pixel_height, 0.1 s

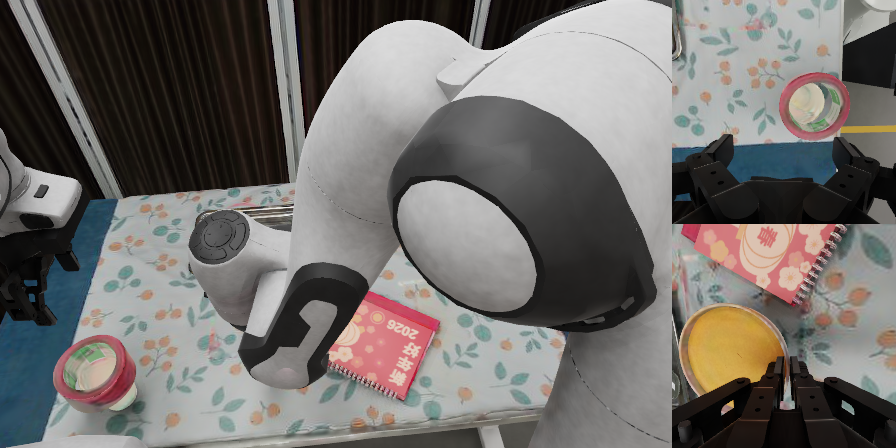R -146 716 452, -2 97 24, 6 25 -97, 6. L -400 555 417, 0 100 0, 2 0 -100, 85. Camera 804, -2 72 70, 100 3 0

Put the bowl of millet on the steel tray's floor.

R262328100499498499494 L060293250500500500500
